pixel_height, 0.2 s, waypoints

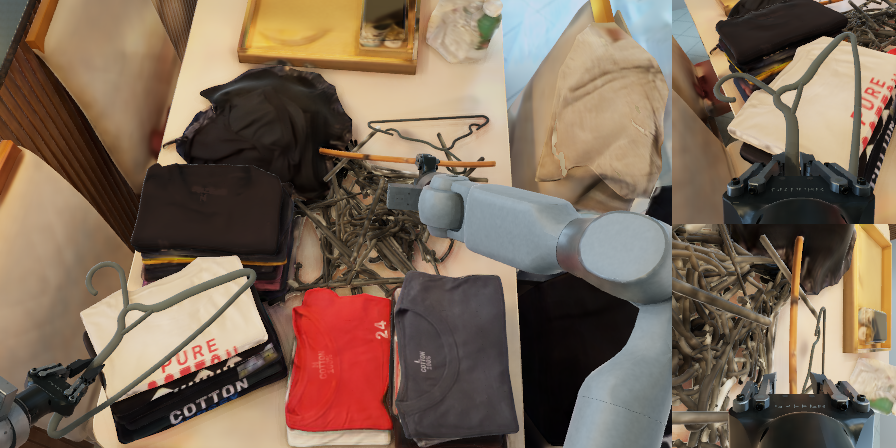R 164 1100 688, -5 72 70, 6 -70 72, 41. L -403 1068 283, 34 71 62, 85 5 -53, 18. Camera 1227, 0 89 46, 100 0 0

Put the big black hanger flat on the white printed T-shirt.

R419169126501501500499 L096363161501500500482
